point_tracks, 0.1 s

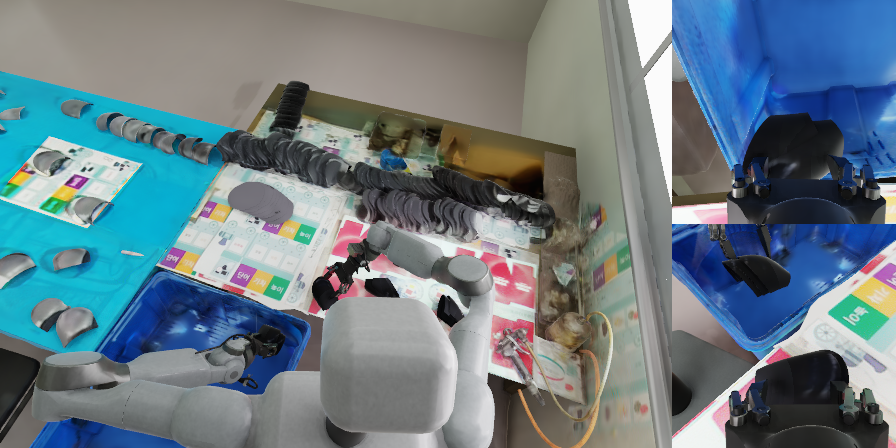R -33 238 1373, -59 66 46, -45 -74 50, 66. L -228 391 1286, 22 11 97, -89 -38 25, 66. Camera 1332, 1 -56 -83
0: (347.0, 269.9, 1.317)
1: (332.3, 300.4, 1.351)
2: (321.8, 280.4, 1.394)
10: (253.0, 347.4, 1.170)
11: (257.8, 334.3, 1.297)
12: (279.3, 346.0, 1.276)

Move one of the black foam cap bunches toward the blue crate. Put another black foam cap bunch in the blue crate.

0: (346.9, 269.9, 1.317)
1: (329.7, 295.6, 1.361)
2: (324.1, 285.0, 1.384)
10: (254.1, 353.0, 1.196)
11: (263.0, 342.5, 1.318)
12: (274.5, 348.4, 1.307)
